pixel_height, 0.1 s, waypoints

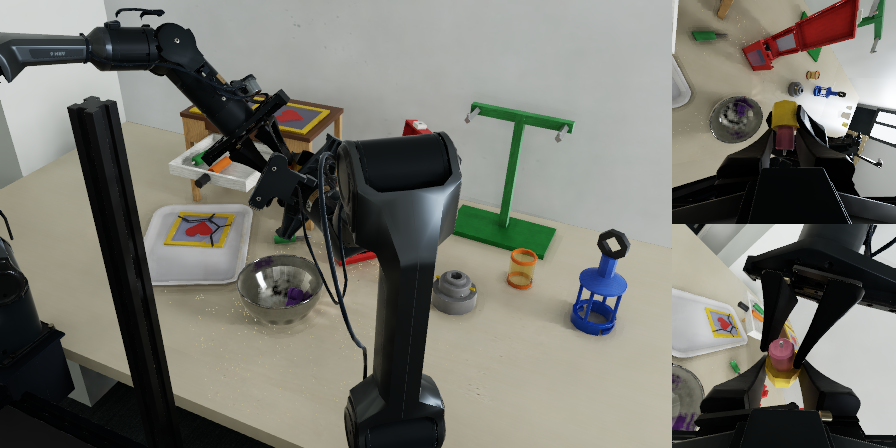R -66 473 878, -38 11 92, 47 -83 30, 38. L -88 455 868, 65 75 -10, 75 -66 -8, 30. Camera 706, 0 54 84, 100 0 0

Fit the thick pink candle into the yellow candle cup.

R298175224497502499462 L256151271501501500504
